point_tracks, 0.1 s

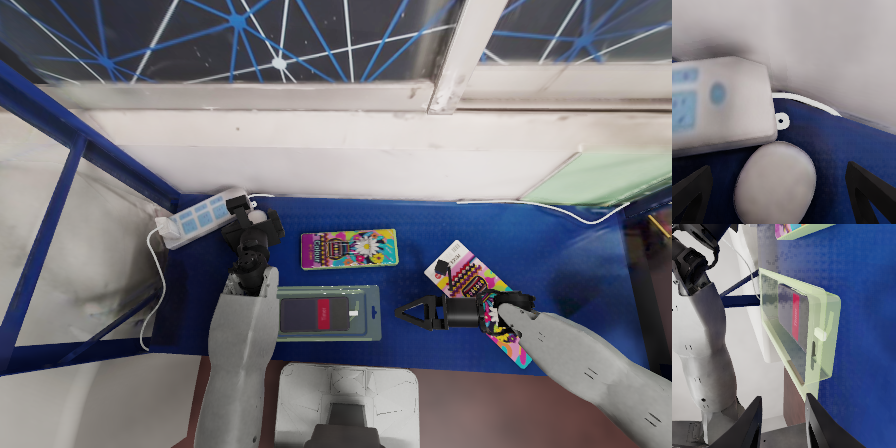R 137 184 667, -95 9 31, 32 28 90, 26. L -200 -13 782, -21 -51 83, 95 -31 5, 83. Camera 776, -4 -29 -96
0: (463.5, 312.4, 0.629)
1: (400.2, 312.1, 0.646)
2: (403.2, 312.7, 0.688)
10: (254.0, 246.9, 0.682)
11: (274.3, 212.2, 0.785)
12: (233.8, 225.2, 0.780)

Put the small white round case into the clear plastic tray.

0: (463.1, 313.1, 0.631)
1: (399.9, 312.9, 0.647)
2: (403.1, 313.5, 0.690)
10: (255.0, 248.1, 0.691)
11: (274.6, 213.8, 0.793)
12: (234.6, 226.5, 0.787)
